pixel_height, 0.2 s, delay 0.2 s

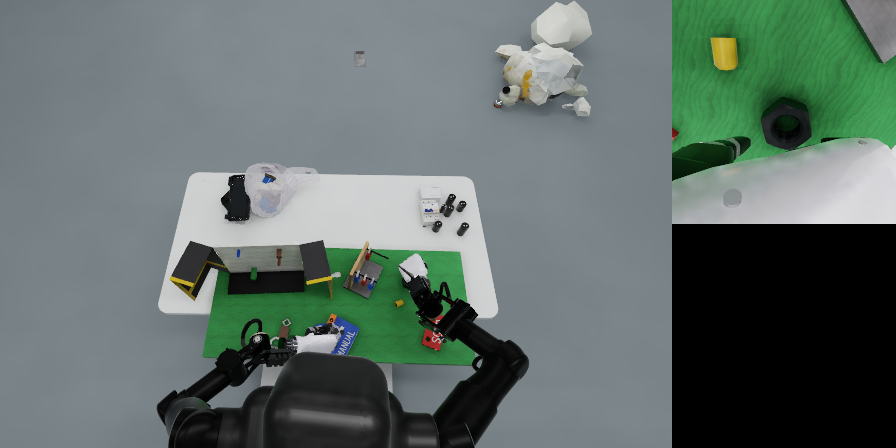R 272 1205 430, 0 100 0, -39 0 92, 59, tips -57 103 188, -61 181 203, -63 120 151, -83 124 141, -103 129 132. L -20 1213 255, 15 81 56, 91 11 -41, 16, tips 36 117 187, 39 171 198, 43 126 147, 64 131 139, 85 135 132. Camera 1286, 1 88 47, 100 -1 0

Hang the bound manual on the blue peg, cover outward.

R411279081500500500499t500501500i500499500 L326330093500500500484t500500500i500500500m500500500
